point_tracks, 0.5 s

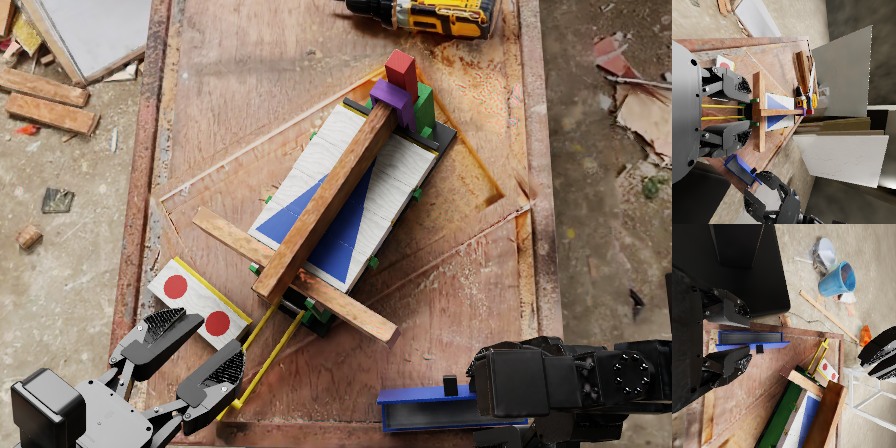R 145 188 756, -43 32 84, -4 -94 33, 39. L -119 108 718, 56 -52 65, 82 49 -31, 36. Camera 849, -17 -33 -93
0: (561.8, 396.0, 0.654)
1: (483.2, 441.6, 0.746)
2: (477.0, 381.4, 0.766)
10: (118.1, 424.2, 0.640)
11: (234.3, 353.0, 0.710)
12: (189.4, 321.7, 0.727)

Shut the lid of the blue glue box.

0: (564.5, 412.2, 0.657)
1: (486.3, 456.1, 0.749)
2: (480.0, 394.8, 0.769)
10: (96.1, 488.1, 0.661)
11: (211.1, 409.2, 0.725)
12: (167.8, 377.7, 0.743)
